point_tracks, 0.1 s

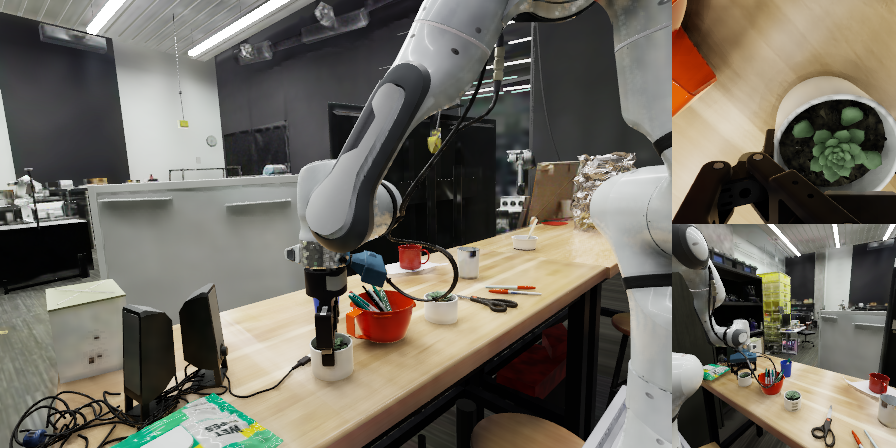R -9 236 622, 6 99 13, -8 13 -99, 78. Camera 351, -5 -99 -13
0: (326.6, 289.4, 0.606)
1: (333.3, 339.8, 0.670)
2: (328.1, 367.1, 0.573)

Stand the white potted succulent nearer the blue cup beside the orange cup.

0: (327.9, 287.8, 0.606)
1: (333.2, 343.3, 0.650)
2: (330.1, 359.3, 0.592)
